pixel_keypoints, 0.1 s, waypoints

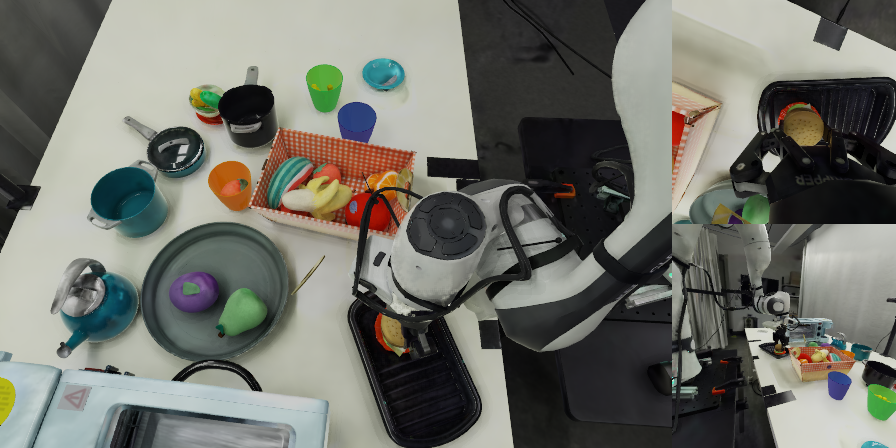R 108 163 698, 2 47 88, 28 84 -46, 63. Camera 739, 0 -46 -89

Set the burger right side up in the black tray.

R576616502560629490569667518
